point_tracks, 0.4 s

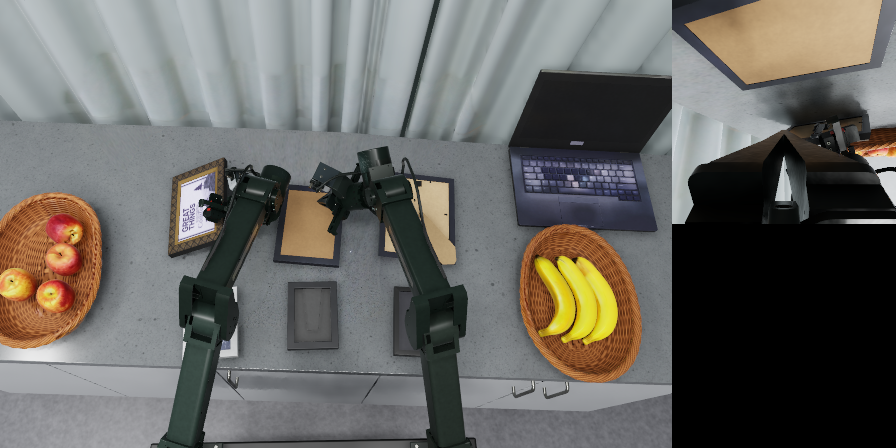R -30 -48 1141, -69 7 72, -37 82 -43, 0. L -276 -18 1167, -74 7 67, -67 -25 -70, 40. Camera 1135, 4 -43 -90
0: (361.8, 196.4, 1.054)
1: (324.3, 198.6, 1.145)
2: (320.9, 205.9, 1.136)
10: (246.7, 211.8, 1.086)
11: (202.5, 212.6, 1.146)
12: (224.8, 219.6, 1.188)

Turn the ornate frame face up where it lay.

0: (361.8, 196.4, 1.054)
1: (324.3, 198.6, 1.145)
2: (320.9, 206.0, 1.137)
10: (253.3, 218.4, 1.116)
11: (206.0, 218.8, 1.171)
12: (239.2, 227.7, 1.231)
